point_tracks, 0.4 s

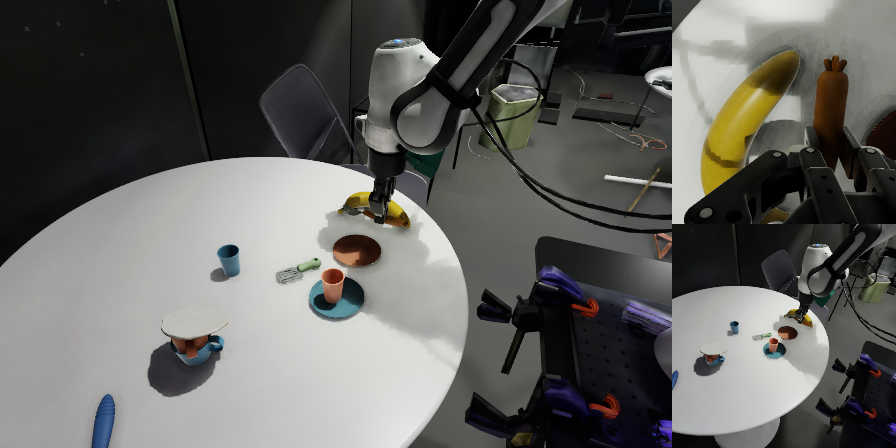R 97 -19 836, -1 79 62, -37 57 -73, 21. Camera 533, 0 -80 -60
0: (386.3, 166.0, 0.762)
1: (384.0, 210.1, 0.851)
2: (378.5, 220.7, 0.821)

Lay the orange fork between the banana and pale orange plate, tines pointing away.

0: (379.7, 175.4, 0.780)
1: (377.0, 220.7, 0.860)
2: (374.7, 225.9, 0.845)
